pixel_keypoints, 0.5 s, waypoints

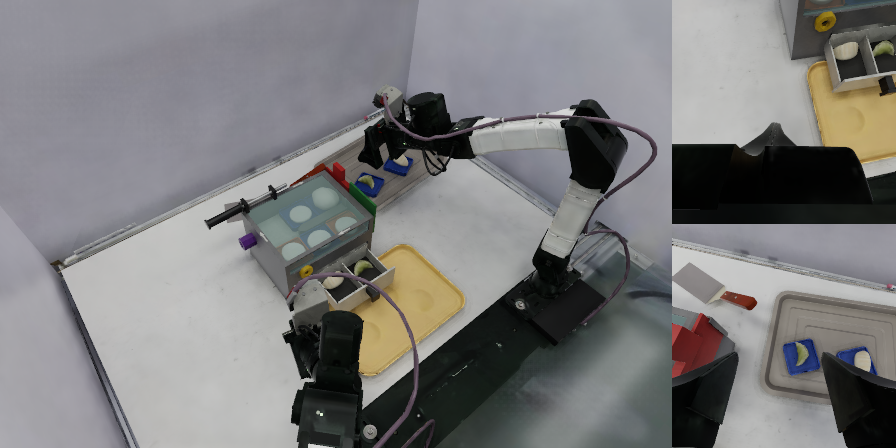R 92 -190 1090, -71 -19 68, 63 -60 49, 88. L -55 207 794, -37 -27 89, 90 -33 28, 0. Camera 903, 0 -65 -76

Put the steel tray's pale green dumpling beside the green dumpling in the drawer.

R572424639524437618544401621 L494731500475669500464676500
